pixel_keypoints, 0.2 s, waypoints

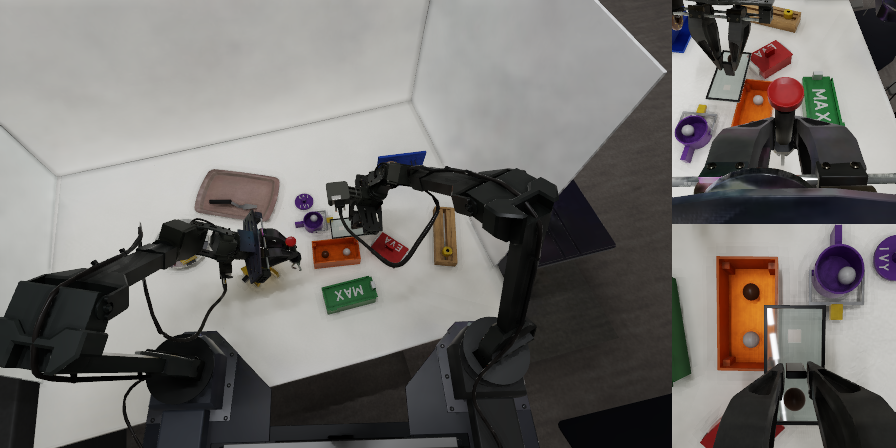R 46 -5 975, -36 48 80, -12 -87 47, 16. L -94 57 831, 78 16 60, 21 84 -49, 13. Camera 942, -1 -47 -88

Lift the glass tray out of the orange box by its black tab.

R547442521526486523525476515 L405529500457546504455534496
